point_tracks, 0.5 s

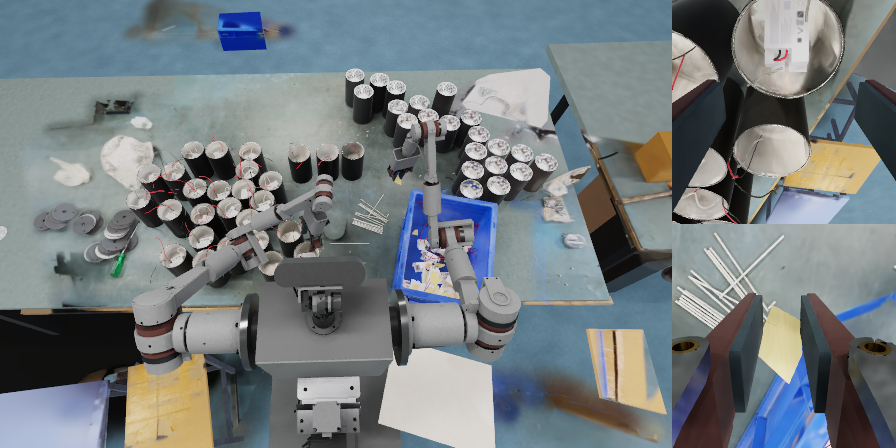R 223 -174 1383, -1 28 96, 96 -25 9, 19. L -95 58 1286, -20 54 81, 40 80 -43, 64. Camera 1414, -1 -47 -88
0: (403.3, 161.8, 1.267)
1: (392.2, 177.5, 1.381)
2: (402.3, 175.0, 1.384)
10: (313.4, 221.8, 1.188)
11: (312.6, 251.6, 1.268)
12: (303.3, 231.1, 1.304)

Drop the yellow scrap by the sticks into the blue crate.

0: (435.3, 180.2, 1.224)
1: (424.1, 202.1, 1.326)
2: (431.2, 196.6, 1.336)
10: (313.4, 221.8, 1.188)
11: (312.7, 251.8, 1.267)
12: (303.3, 230.9, 1.305)
